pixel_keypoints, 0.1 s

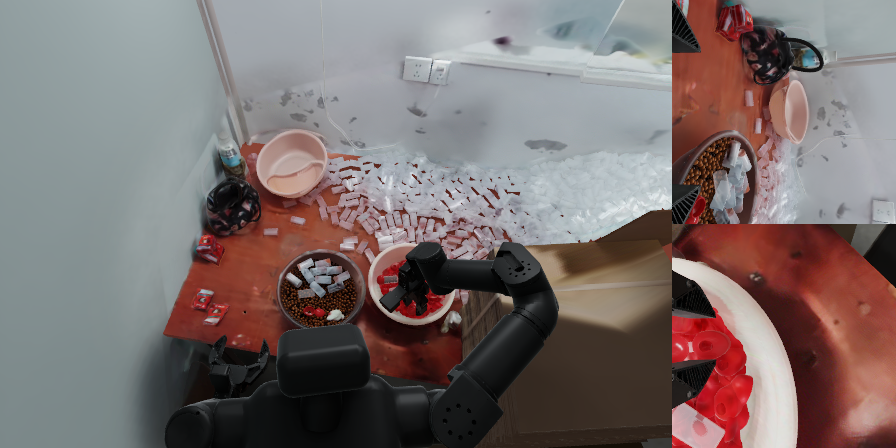R 251 270 1300, 15 62 77, -64 -54 55, 39. L -251 308 1115, 10 -68 73, 99 8 -7, 108. Camera 1322, -3 -55 -84

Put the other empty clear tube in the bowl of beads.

R575594500584631498567611502
